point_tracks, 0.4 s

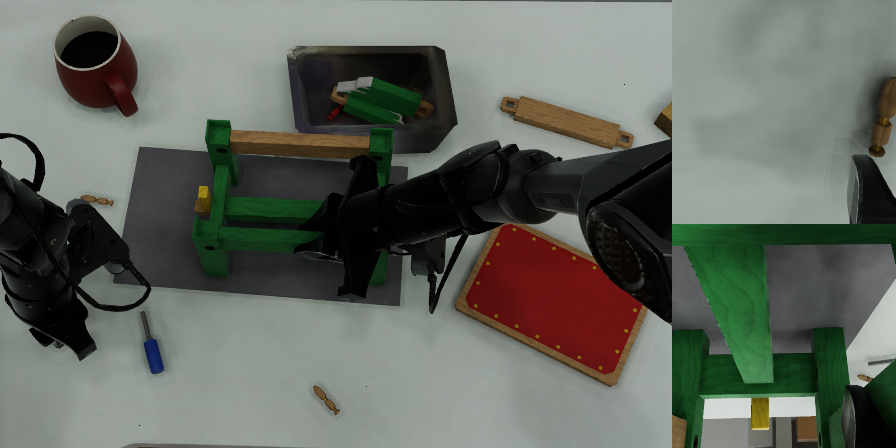R -26 19 939, -68 23 69, -9 91 -39, 14. L -292 107 962, -10 49 87, 67 67 -31, 21. Camera 955, 0 -40 -92
0: (396.2, 214.9, 0.856)
1: (312.0, 227.5, 0.946)
2: (308.6, 258.7, 0.932)
10: (35.3, 275.5, 0.858)
11: (68.0, 340.4, 0.956)
12: (45.1, 312.6, 0.969)

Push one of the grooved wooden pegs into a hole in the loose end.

0: (400.6, 218.3, 0.860)
1: (316.4, 238.0, 0.948)
2: (314.5, 256.0, 0.940)
10: (36.8, 278.8, 0.867)
11: (69.2, 343.0, 0.965)
12: (46.1, 315.0, 0.977)
